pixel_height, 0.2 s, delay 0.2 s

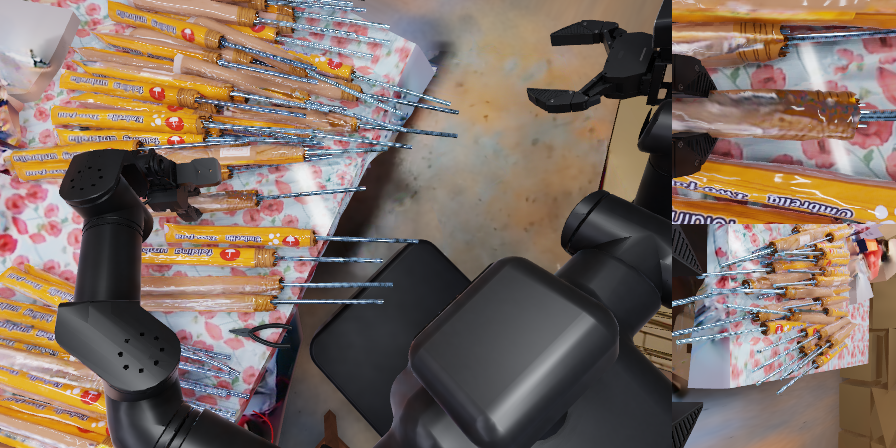R 346 639 385, -72 59 36, 43 -1 90, 108. L -316 855 180, 0 100 1, 10 1 -100, 29. Camera 897, 0 99 16, 100 0 0

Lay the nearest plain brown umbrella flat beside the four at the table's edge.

L221203072500504500483
